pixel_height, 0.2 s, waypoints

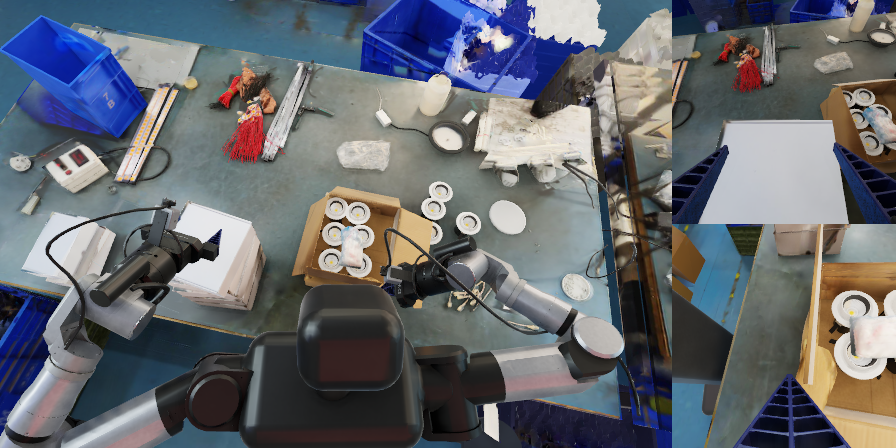R 148 994 212, -69 72 -3, 6 11 99, 0. L -310 759 314, 21 57 80, 96 5 -29, 103. Camera 1213, 2 92 39, 100 -2 0

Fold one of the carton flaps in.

R382277227501501501500
